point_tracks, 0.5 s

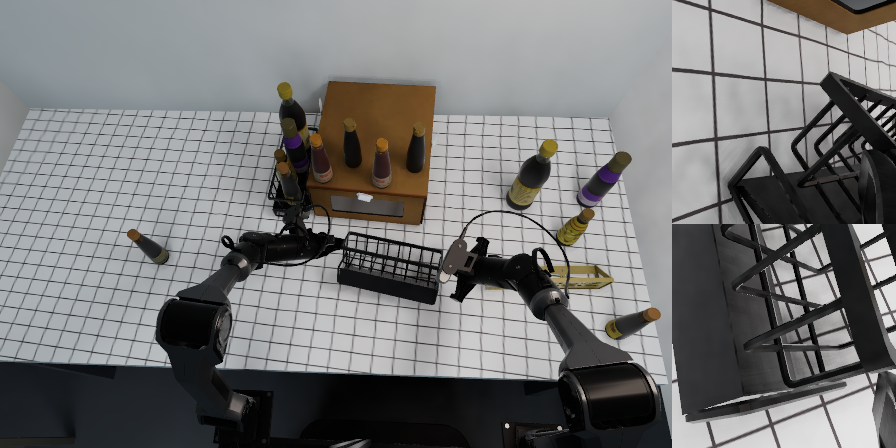R 250 94 965, -39 1 92, 47 -86 21, 0. L 7 46 1007, 82 -3 58, 56 -23 -80, 0. Camera 1029, -10 -43 -90
0: (486.5, 271.0, 0.855)
1: (446.3, 270.2, 0.963)
2: (450.1, 262.4, 0.967)
10: (293.9, 246.8, 0.937)
11: (341.2, 242.9, 0.999)
12: (336.4, 244.6, 1.014)

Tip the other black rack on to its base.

0: (482.7, 289.7, 0.837)
1: (441.3, 286.3, 0.945)
2: (445.0, 278.2, 0.949)
10: (290.9, 262.6, 0.926)
11: (339.9, 258.5, 0.984)
12: (335.2, 259.8, 1.000)
